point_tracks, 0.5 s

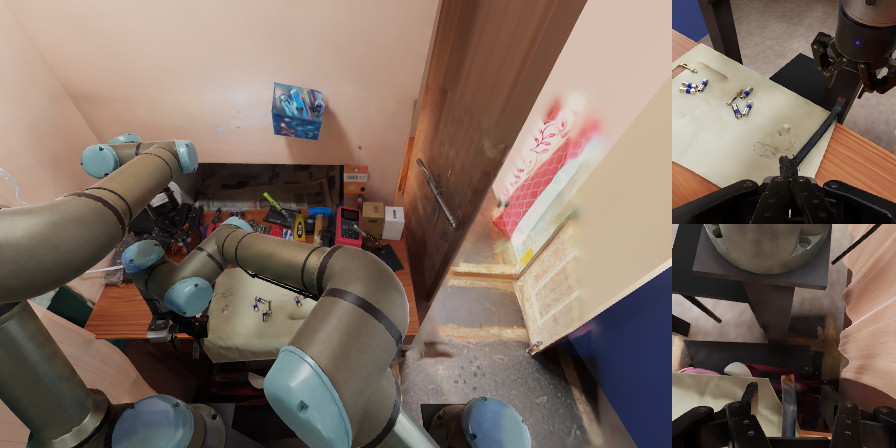R -378 311 843, 3 80 59, -99 9 -7, 55. L -409 67 906, 40 88 25, -79 47 -38, 0. Camera 912, 0 -63 -78
0: (174.6, 314.7, 0.772)
1: (204.3, 342.7, 0.846)
2: (174.6, 346.0, 0.841)
10: (165.5, 209.7, 0.876)
11: (185.1, 250.1, 0.902)
12: (192.1, 246.5, 0.910)

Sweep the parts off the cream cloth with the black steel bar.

0: (182.7, 322.1, 0.815)
1: (207.8, 348.5, 0.889)
2: (184.6, 351.1, 0.884)
10: (165.5, 209.7, 0.876)
11: (185.1, 250.1, 0.902)
12: (192.0, 246.4, 0.910)
